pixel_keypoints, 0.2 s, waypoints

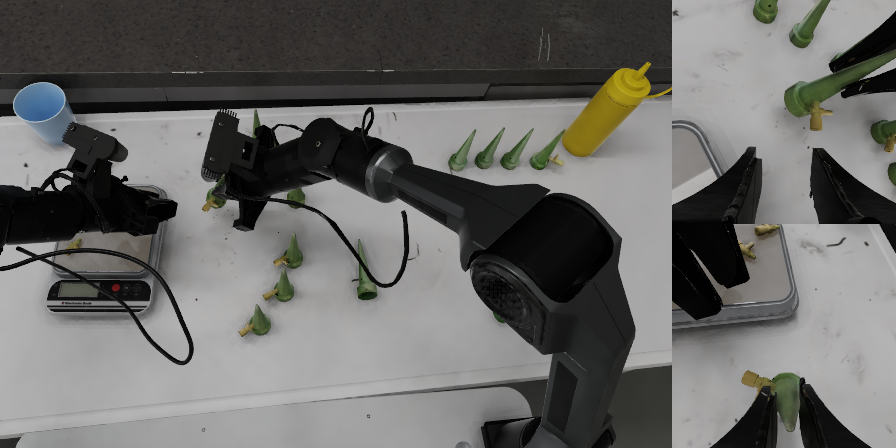R -159 -53 701, -73 13 67, 14 -93 34, 13. L -241 -26 677, 51 -7 86, 82 33 -46, 28. Camera 718, 9 -44 -89

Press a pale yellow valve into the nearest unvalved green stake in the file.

R471423507414461512417443506 L229481470330483474304464477
